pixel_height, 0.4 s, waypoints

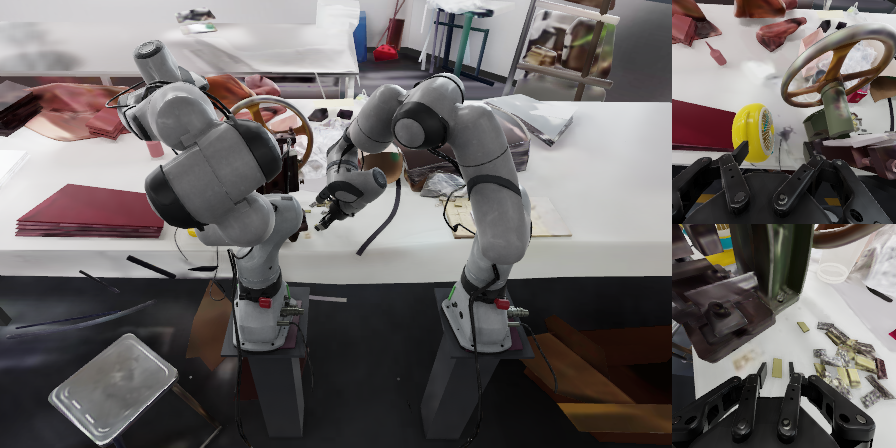R -51 952 1084, -54 79 30, 47 -1 88, 39. L -409 599 1072, 3 89 45, 100 -4 1, 88. Camera 966, 0 66 75, 100 0 0

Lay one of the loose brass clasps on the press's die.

R321226006499502500501
